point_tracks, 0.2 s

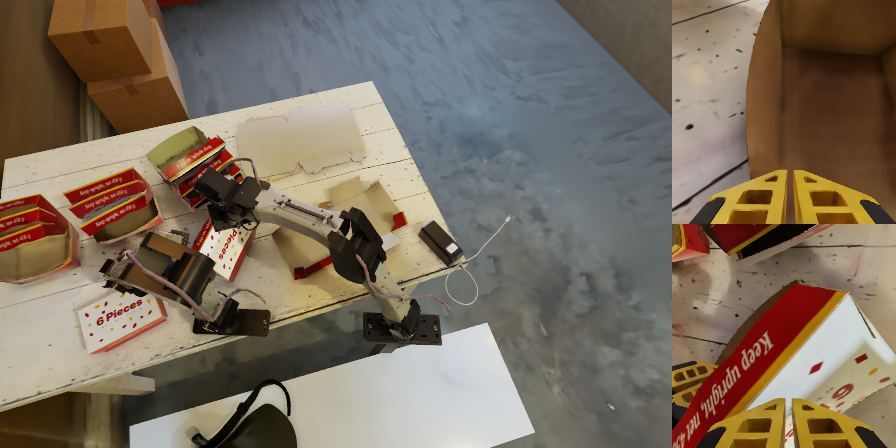R -290 -12 930, -46 16 87, 84 -23 49, 2. L -396 89 992, 34 -29 89, 94 19 -29, 2. Camera 989, 2 -46 -89
0: (235.0, 210.2, 0.825)
1: (220.9, 220.2, 0.924)
2: (229.2, 218.4, 0.935)
10: (160.5, 273.8, 0.885)
11: (197.3, 256.6, 0.989)
12: (190.9, 254.9, 0.995)

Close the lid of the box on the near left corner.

0: (232.1, 211.9, 0.834)
1: (219.5, 221.6, 0.935)
2: (227.6, 219.8, 0.945)
10: (160.6, 273.9, 0.885)
11: (197.2, 256.6, 0.989)
12: (191.1, 255.0, 0.995)
